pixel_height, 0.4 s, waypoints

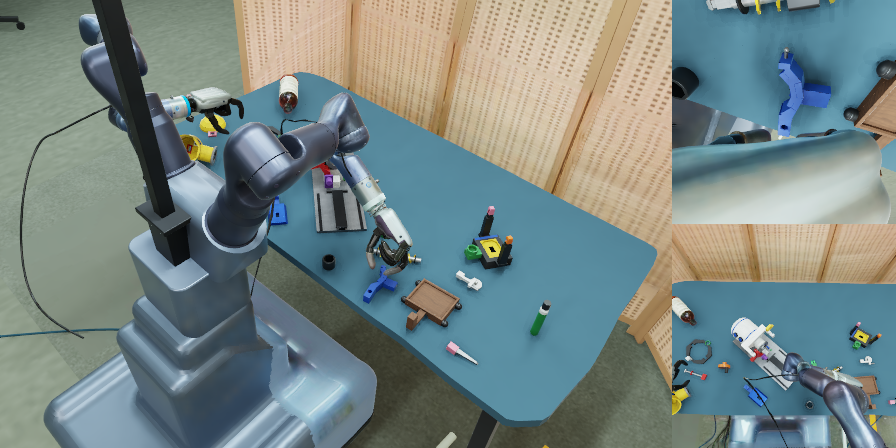R 114 927 823, -32 89 -32, 89 17 -42, 24, tips -10 93 117, -27 113 147, -30 77 98, -43 78 81, -58 81 72. L -282 866 1321, 58 82 -5, 57 -35 75, 57, tips -2 84 128, 14 128 150, 17 78 90, 32 83 76, 51 85 69. Camera 994, 1 69 72, 100 -1 0

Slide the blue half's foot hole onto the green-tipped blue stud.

R372291017500507500505t500500499i500500500r500500500 L233124128500500500503t500500500i500500500
